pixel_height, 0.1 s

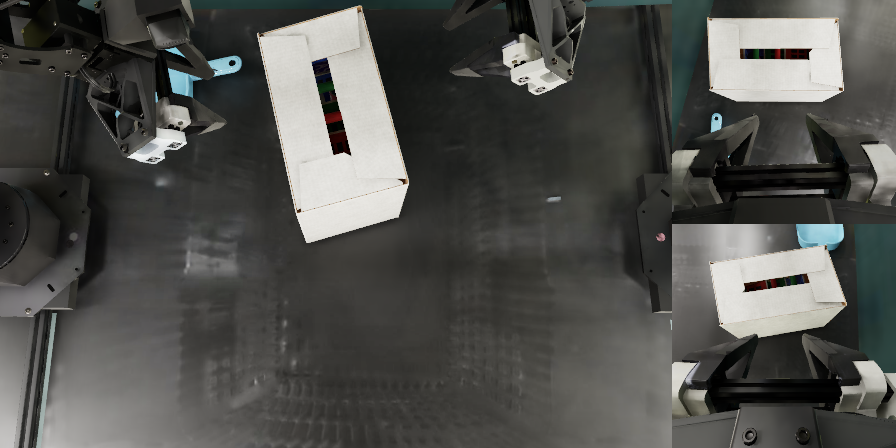R 110 529 318, -71 71 -3, -4 1 100, 48. L -143 525 262, 55 82 14, 26 -1 -97, 49. Camera 802, -3 97 24, 100 3 0

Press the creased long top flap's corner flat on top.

R460036279502500502501 L206094277500500500501
